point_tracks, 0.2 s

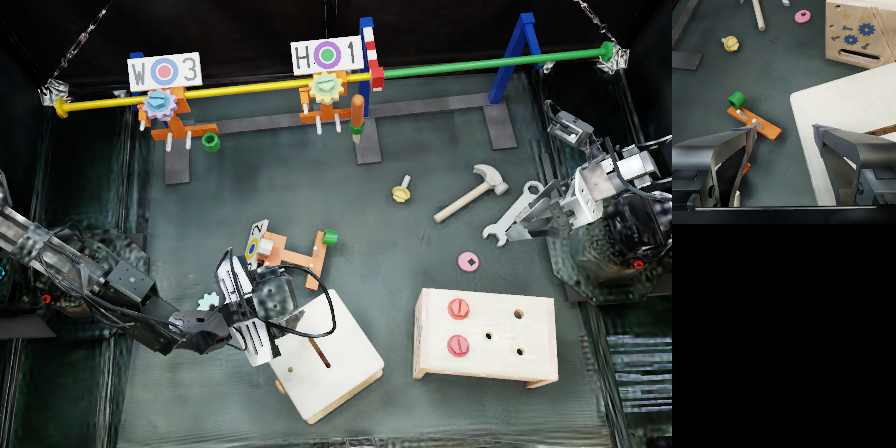R 259 1 794, -76 36 55, -46 30 -84, 64. L -67 110 854, 64 -11 76, 35 92 -16, 48. Camera 1003, -2 -37 -93
0: (604.6, 191.2, 0.728)
1: (523.9, 216.0, 0.829)
2: (512.5, 233.5, 0.759)
10: (230.7, 315.0, 0.762)
11: (299.6, 317.3, 0.849)
12: (284.5, 275.5, 0.859)

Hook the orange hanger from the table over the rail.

0: (604.5, 191.1, 0.728)
1: (523.9, 216.0, 0.829)
2: (512.5, 233.5, 0.759)
10: (230.8, 282.1, 0.769)
11: (291.9, 295.4, 0.863)
12: (280.1, 252.6, 0.874)
